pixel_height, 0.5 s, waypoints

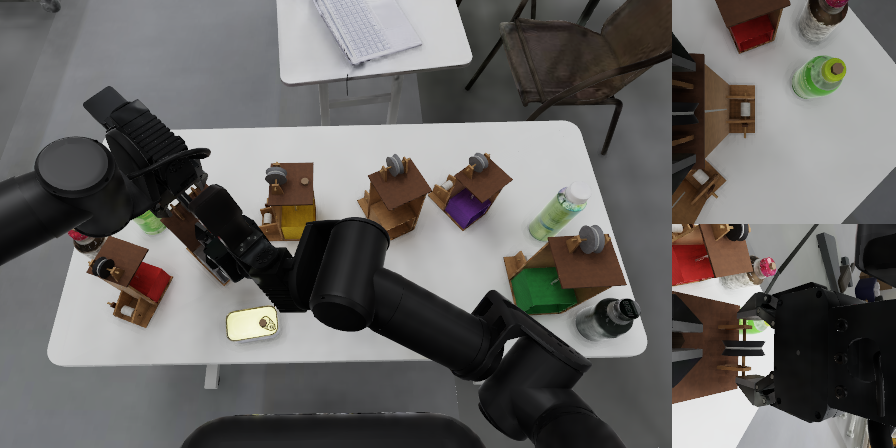R -217 623 294, -66 48 58, 67 1 75, 13. L -275 631 356, -18 97 16, 68 0 74, 62. Camera 875, -2 90 43, 100 2 0

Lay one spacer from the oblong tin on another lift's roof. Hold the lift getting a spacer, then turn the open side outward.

R209221241501502500487 L182196243501500500459
